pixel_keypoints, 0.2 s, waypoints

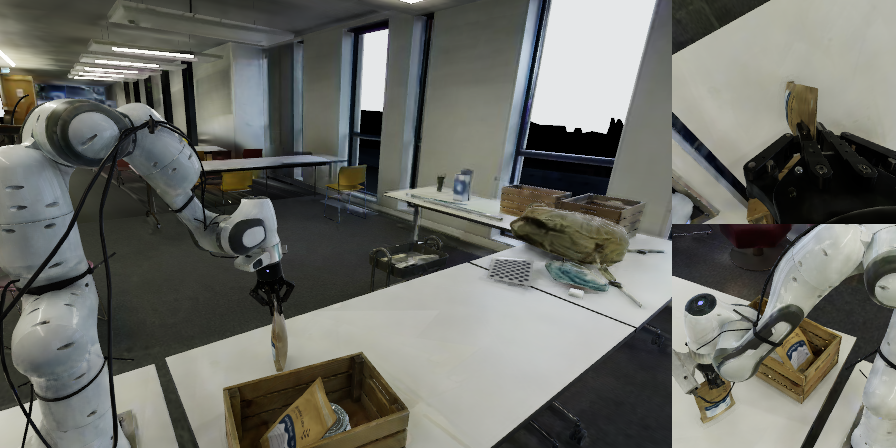R -171 255 1052, 11 95 29, 98 -15 12, 11. Camera 724, 3 -96 -28

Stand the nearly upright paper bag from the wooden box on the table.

R436585513440641514446639512
